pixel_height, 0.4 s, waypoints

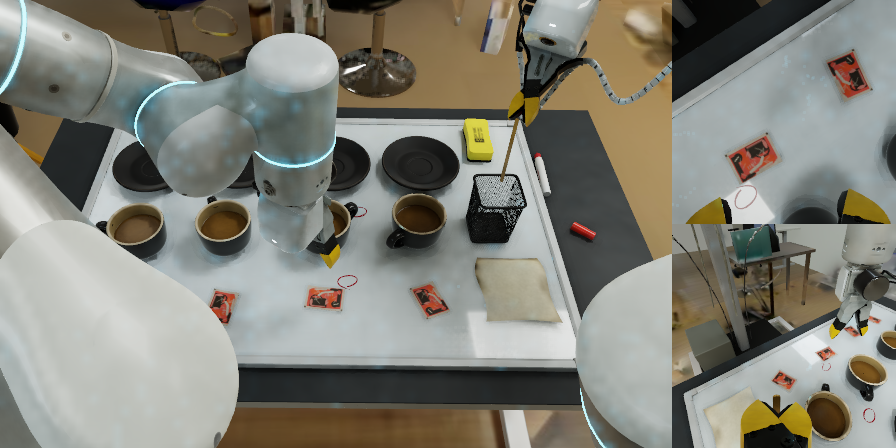R 276 552 656, -40 65 -64, -83 3 55, 4. L -38 733 546, -4 100 1, -79 -3 61, 67. Camera 831, 1 77 64, 100 -1 0

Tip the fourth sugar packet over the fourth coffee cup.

R516126279500500500496 L365257079503448499501
